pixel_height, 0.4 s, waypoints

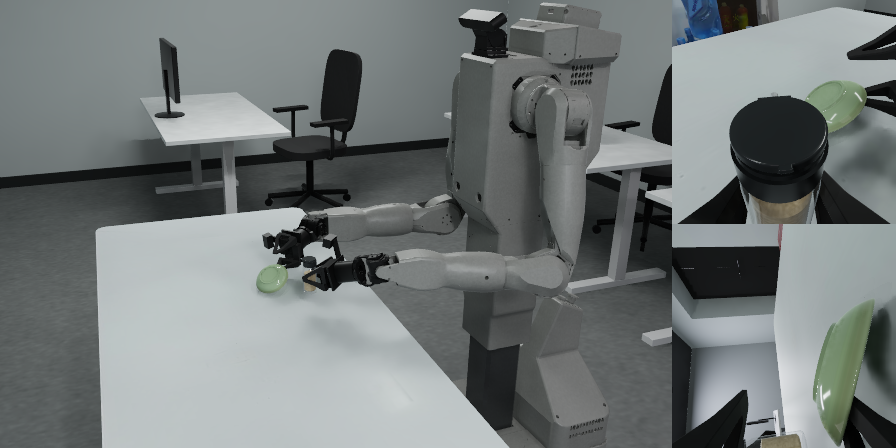R -170 813 1919, -47 17 -87, 9 99 14, 56. L -72 798 1778, -88 27 38, 40 1 92, 38. Base. Camera 894, 0 34 94, 100 0 0

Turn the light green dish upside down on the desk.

R280265062511501494530 L309275095500500500488 B500500500
